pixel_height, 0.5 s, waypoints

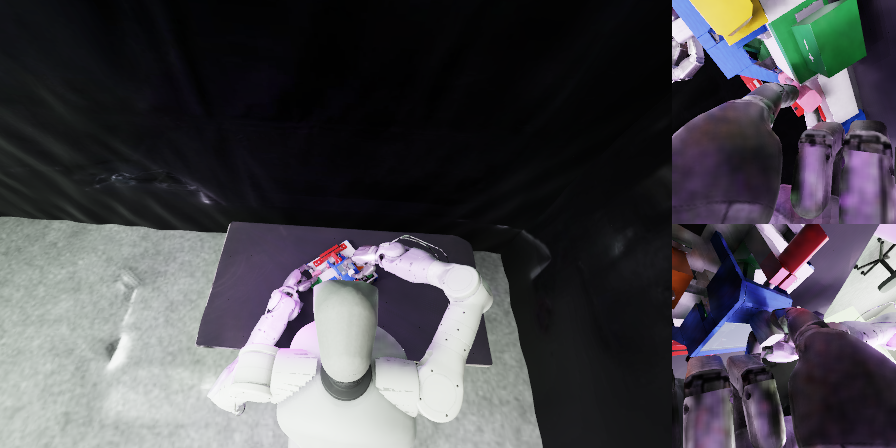R 92 1195 516, -40 86 -30, 58 -1 -81, 18, tips -37 -82 197, -34 -106 195, -18 -75 99, 1 -78 91, 19 -87 80. L -61 1265 542, 80 47 38, -55 32 77, 15, tips -40 84 194, -40 108 195, -17 75 101, 3 76 93, 21 82 84. Camera 1324, 2 85 53, 100 -2 0

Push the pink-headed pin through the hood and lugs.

R351273129500500500492 L316273059500500500493t500500500
